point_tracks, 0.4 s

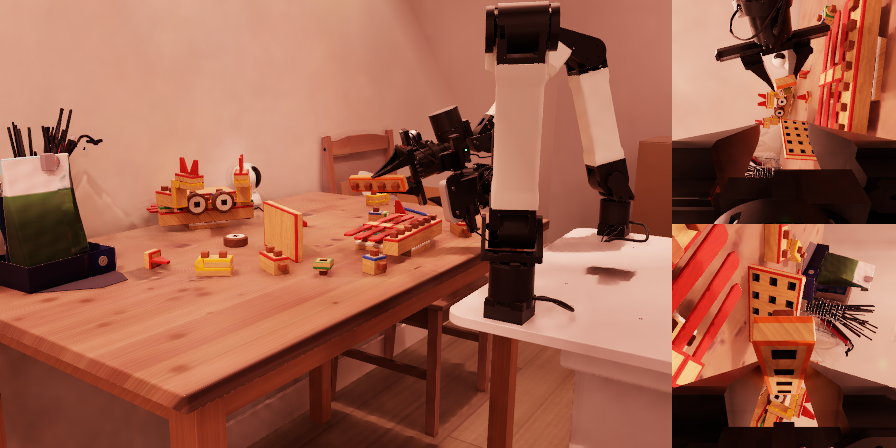R 89 -83 1311, -91 39 -13, -30 -84 -45, 31. L 175 -71 1177, -60 -3 80, 23 95 21, 47. Camera 334, 0 -98 -21
0: (433.3, 160.3, 1.326)
1: (383.5, 193.6, 1.322)
2: (376.7, 171.5, 1.299)
10: (484.4, 183.6, 1.082)
11: (436.0, 202.8, 1.184)
12: (428.7, 166.9, 1.170)

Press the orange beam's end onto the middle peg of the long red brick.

0: (440.8, 163.5, 1.298)
1: (388.3, 190.6, 1.278)
2: (384.0, 172.0, 1.267)
10: (484.6, 184.7, 1.081)
11: (436.2, 204.3, 1.184)
12: (428.9, 168.2, 1.170)
